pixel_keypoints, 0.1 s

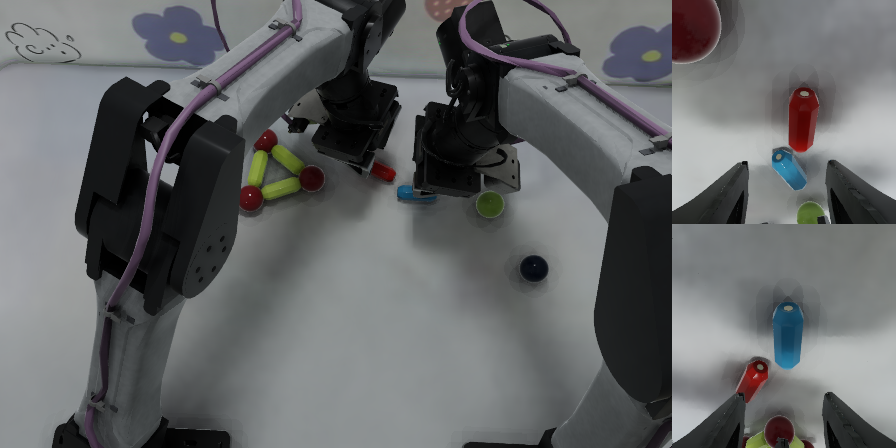R 107 -61 715, -27 29 92, -7 95 -32, 40. L 43 -86 729, 25 45 86, 46 -83 30, 40. Camera 721, -2 -33 -94

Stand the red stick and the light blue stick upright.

R631381535587411528586469530 L517318527549372524527431526
